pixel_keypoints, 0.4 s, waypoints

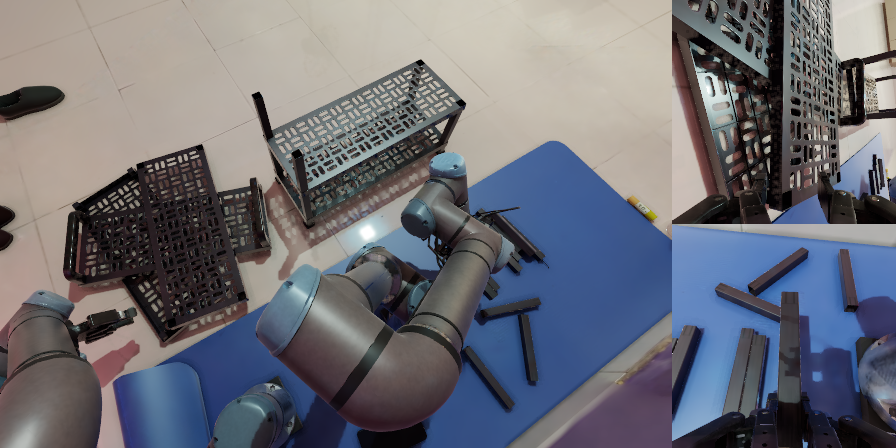R 332 93 933, 30 71 64, -80 55 -24, 22. L -515 232 858, 68 -17 72, 56 -52 -65, 48. Camera 1003, 0 -40 -92

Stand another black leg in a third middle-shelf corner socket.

R633429466629466492624472501 L237667500298630497294646503
